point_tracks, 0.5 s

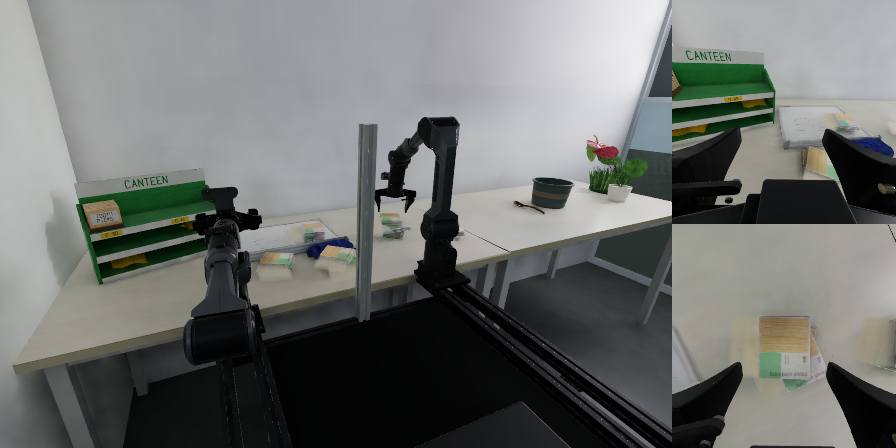R 224 -63 1310, 1 78 63, 100 2 -4, 99. L -289 -16 890, -29 -17 94, 96 -11 27, 100. Camera 519, 1 -93 -36
0: (395.7, 182.3, 1.234)
1: (377.4, 207.8, 1.312)
2: (407.6, 208.5, 1.308)
10: (227.8, 225.7, 0.777)
11: (251.6, 215.8, 0.906)
12: (205.3, 220.4, 0.874)

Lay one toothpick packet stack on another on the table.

0: (394.4, 195.2, 1.252)
1: (377.4, 219.9, 1.328)
2: (405.1, 220.5, 1.325)
